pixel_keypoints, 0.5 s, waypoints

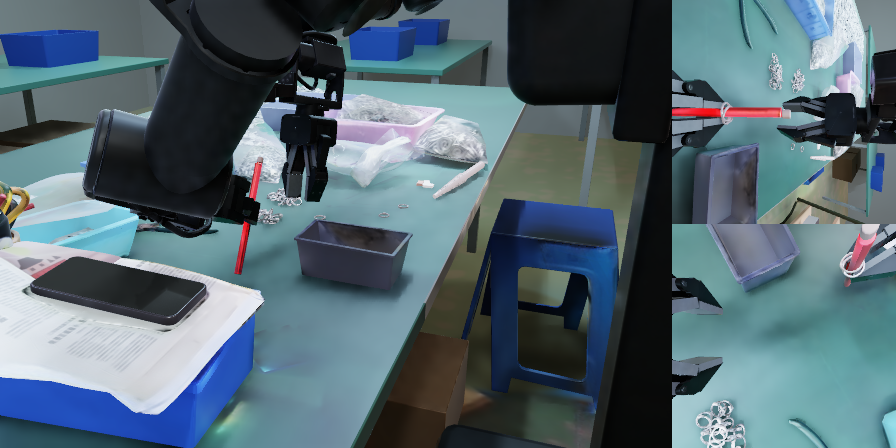R -53 -52 1026, -9 99 11, -65 -15 75, 43. L -122 -15 870, 30 18 94, 94 12 -32, 10. Camera 389, 0 -94 -35

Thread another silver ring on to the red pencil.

R483366571496473596473459595 L368454500418486502405483498
